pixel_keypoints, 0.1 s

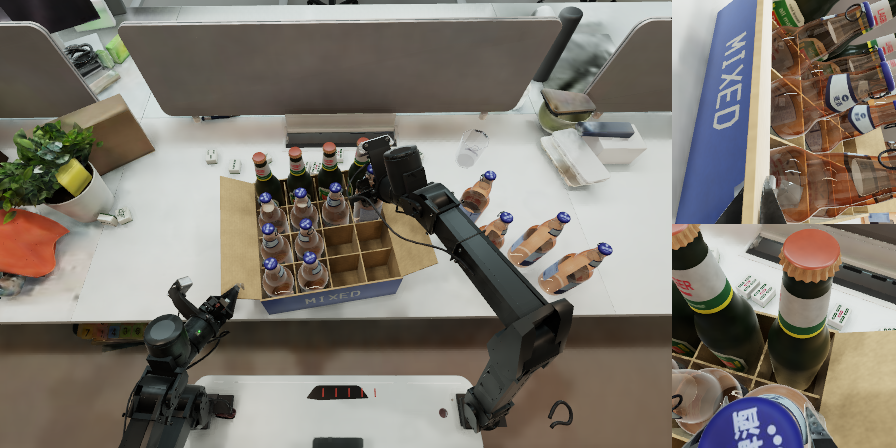R 82 -100 808, -33 -27 90, 90 -38 21, 41. L -222 147 767, 40 -56 73, 56 -48 -67, 4. Camera 896, 0 -48 -87

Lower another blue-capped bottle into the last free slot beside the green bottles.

R558458528530445529537440518 L362664500401598503399602497
